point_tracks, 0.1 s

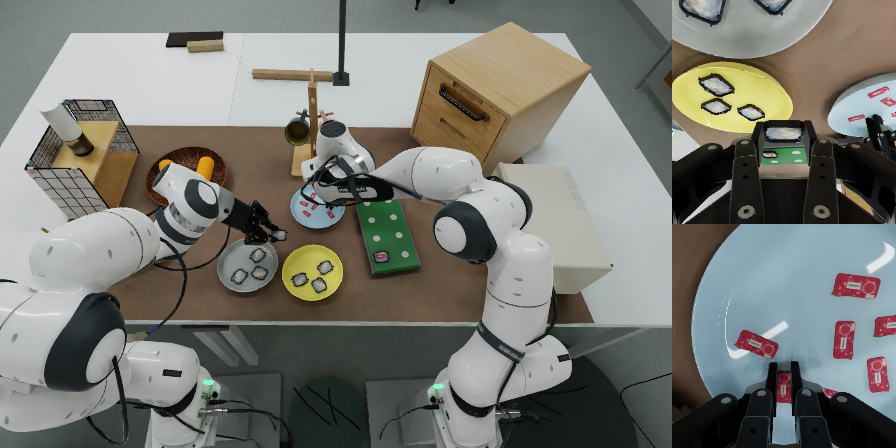R -20 -64 1247, -2 54 84, -82 -49 29, 13. L -181 28 1066, 63 40 67, -3 -84 54, 37. Camera 1037, 2 -53 -85
0: (330.3, 182.8, 1.146)
1: (334.1, 207.4, 1.242)
2: (326.2, 202.8, 1.252)
10: (240.5, 216.4, 0.986)
11: (274.2, 225.3, 1.081)
12: (273.0, 242.1, 1.050)

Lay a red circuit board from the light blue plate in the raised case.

0: (330.6, 183.3, 1.143)
1: (332.9, 207.1, 1.241)
2: (328.1, 204.2, 1.247)
10: (240.6, 216.1, 0.986)
11: (274.0, 230.5, 1.071)
12: (273.6, 236.4, 1.061)
